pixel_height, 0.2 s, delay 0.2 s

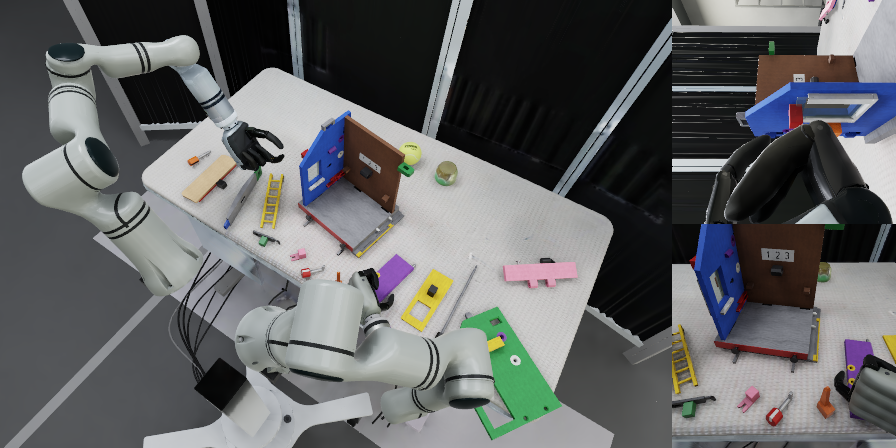R 105 958 454, 47 74 49, -71 -1 70, 71, tips -21 83 125, -32 143 136, -29 87 77, -41 86 60, -60 81 54. L -129 779 725, 100 1 1, -1 100 0, 25, tips 16 95 111, 41 115 137, 36 84 80, 48 85 63, 64 81 53. Camera 976, 0 83 55, 100 0 0

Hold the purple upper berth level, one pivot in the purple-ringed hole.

R379287012500500500508t500500500i500500500m500500500 L282152197500500500505t500500500i500500500
